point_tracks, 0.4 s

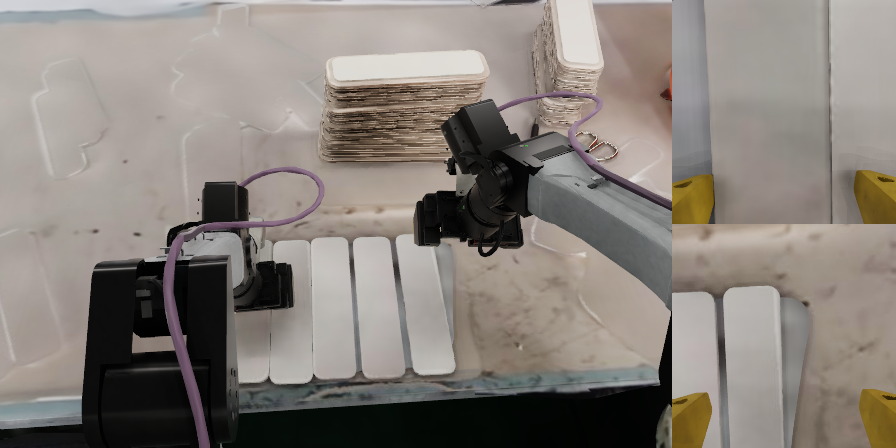R 167 15 834, -9 28 95, 100 2 9, 77. L -119 103 877, 7 29 96, 99 -9 -4, 70. Camera 769, 0 -63 -78
0: (487.0, 207.6, 0.719)
1: (423.2, 234.1, 0.829)
2: (492.5, 235.3, 0.838)
10: (234.5, 278.5, 0.763)
11: (284.3, 292.5, 0.875)
12: (222.9, 297.9, 0.879)

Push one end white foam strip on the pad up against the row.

0: (539.0, 190.1, 0.664)
1: (466.1, 217.5, 0.777)
2: (540.9, 215.2, 0.783)
10: (245.2, 279.5, 0.764)
11: (292.0, 294.0, 0.878)
12: (230.4, 300.6, 0.879)
